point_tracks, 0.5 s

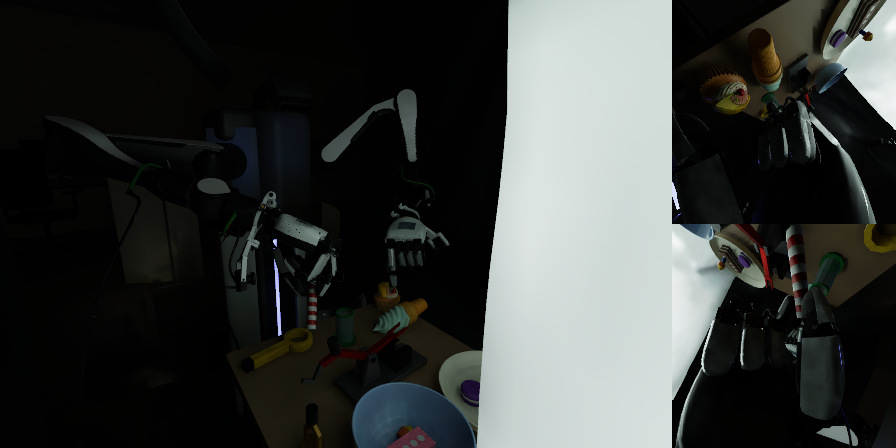R -44 124 580, 30 64 71, -94 9 32, 14, tips 49 87 59, 51 48 65, 27 74 -2, 39 71 -18, 48 69 -36. L 148 135 779, -52 84 15, -17 7 -98, 78, tips 29 -132 64, 35 -24 75, 25 -74 9, 40 -72 -4, 57 -69 -15. Camera 411, 0 -97 -25
0: (285.7, 253.5, 0.495)
1: (320.6, 290.3, 0.575)
2: (304.0, 290.6, 0.586)
3: (0.049, 0.087, 0.059)
4: (0.051, 0.048, 0.065)
5: (0.027, 0.074, -0.002)
6: (0.039, 0.071, -0.018)
7: (0.048, 0.069, -0.036)
10: (421.7, 237.7, 0.762)
11: (395.4, 282.7, 0.731)
12: (394.6, 273.2, 0.828)
13: (0.029, -0.132, 0.064)
14: (0.035, -0.024, 0.075)
15: (0.025, -0.074, 0.009)
16: (0.040, -0.072, -0.004)
17: (0.057, -0.069, -0.015)

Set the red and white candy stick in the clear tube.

0: (291.5, 261.9, 0.515)
1: (332.7, 283.9, 0.599)
2: (324.3, 282.6, 0.611)
10: (421.0, 238.2, 0.761)
11: (394.2, 283.2, 0.729)
12: (393.7, 273.2, 0.830)
13: (0.029, -0.131, 0.064)
14: (0.035, -0.025, 0.075)
